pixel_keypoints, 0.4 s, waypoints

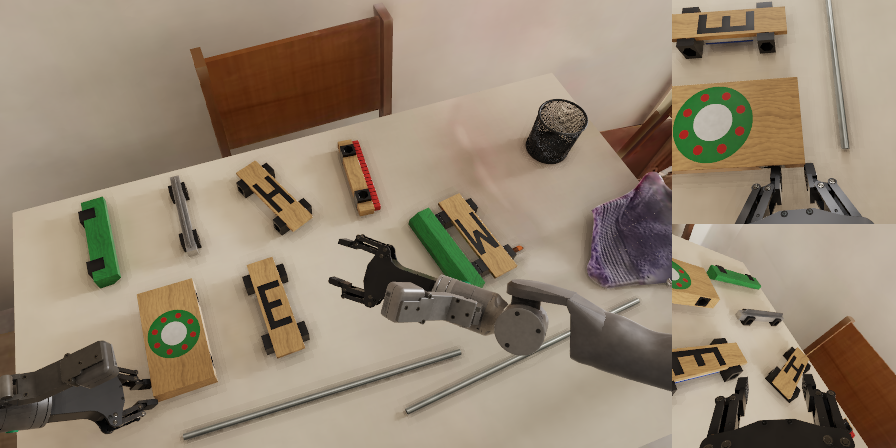R 10 56 750, -88 -28 39, 24 -96 -15, 52. L -271 244 747, 66 16 73, 36 79 -50, 22. Camera 811, 0 -53 -85

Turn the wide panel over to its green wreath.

R584599500502590499513524500 L231777519317770527313751511
